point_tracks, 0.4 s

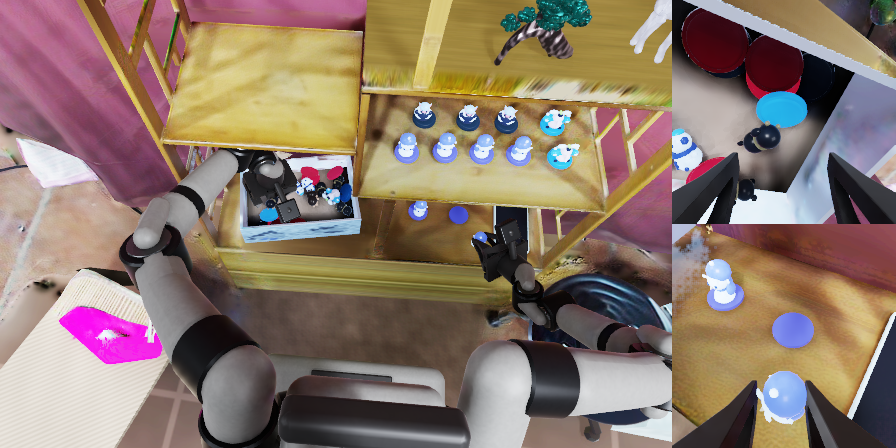R 329 36 1163, -40 -51 76, 89 -40 20, 30. L -153 -58 1175, -15 45 88, -87 35 -33, 56. Camera 1135, 1 -41 -91
0: (517.1, 270.7, 1.072)
1: (472.4, 244.3, 1.158)
2: (490.8, 235.4, 1.168)
10: (270.8, 170.0, 1.069)
11: (253.4, 204.4, 1.162)
12: (284.1, 193.1, 1.187)

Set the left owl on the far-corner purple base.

0: (517.8, 268.3, 1.075)
1: (474.6, 241.7, 1.163)
2: (491.3, 233.9, 1.171)
10: (271.2, 171.7, 1.073)
11: (253.8, 205.9, 1.166)
12: (284.6, 194.7, 1.191)
